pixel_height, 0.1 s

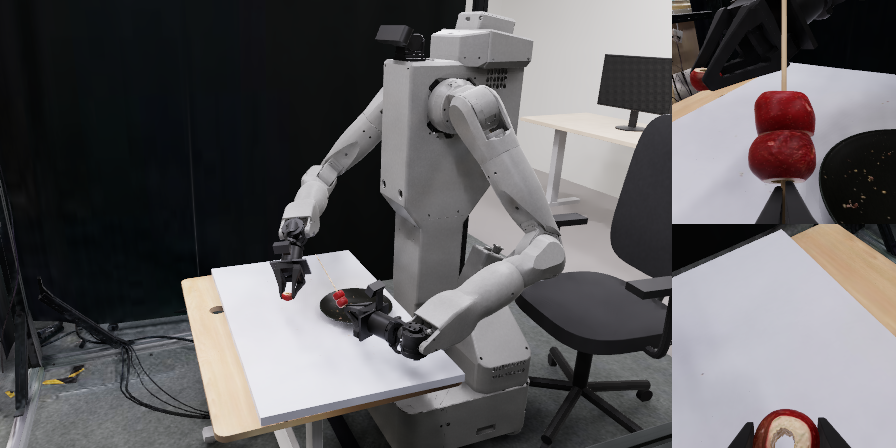R -128 668 1292, -5 48 -87, -98 15 14, 28. L 31 681 1233, -71 1 71, 71 1 71, 1. Camera 780, 0 34 94, 100 0 0

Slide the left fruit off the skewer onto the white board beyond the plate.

R284305087511499509499 L348310099500500500499
